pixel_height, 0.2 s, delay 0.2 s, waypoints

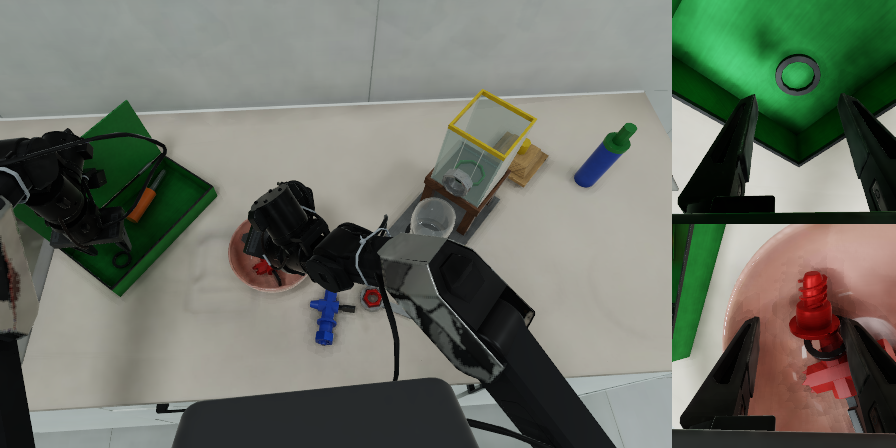R -127 667 319, -53 72 44, 80 59 -2, 45. L -386 670 311, 0 100 1, 99 0 14, 50. Camera 722, 0 88 47, 100 0 0

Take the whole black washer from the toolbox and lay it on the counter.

R261243055500500501501 L116256026498500499501
